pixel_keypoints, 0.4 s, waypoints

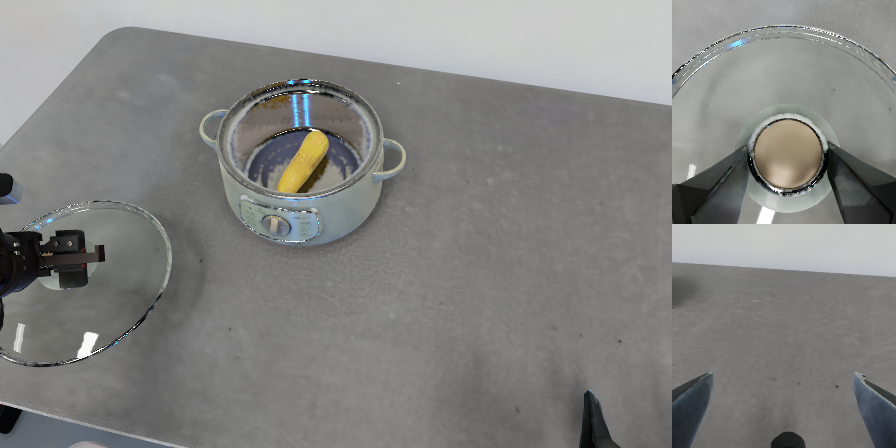R 304 185 461, 6 -66 75, 100 6 -2, 87. L -327 42 543, -5 1 100, 100 -7 5, 46. Camera 604, 0 -56 -83

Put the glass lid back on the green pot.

R858912500 L126417305225435349207434355
